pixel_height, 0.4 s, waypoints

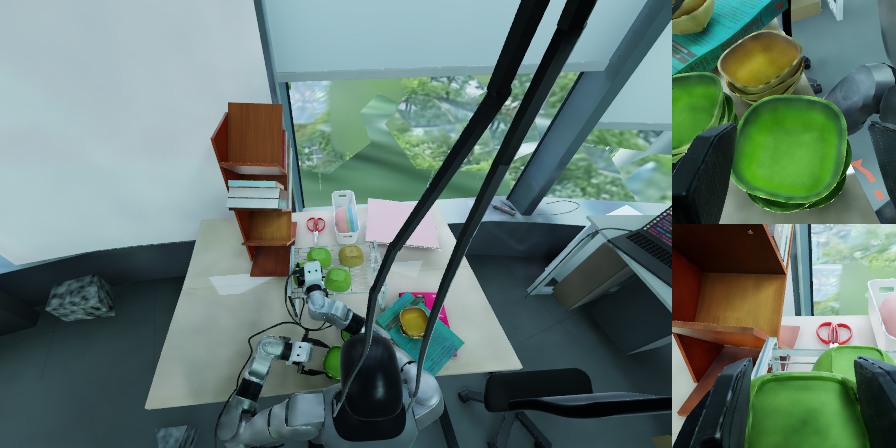R -106 762 518, -26 11 96, 96 9 25, 48. L -44 883 261, 92 39 -8, -16 19 -97, 62. Camera 1021, -1 74 67, 100 1 0

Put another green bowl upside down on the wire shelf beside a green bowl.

R308264245496507492456 L323363133514502511501
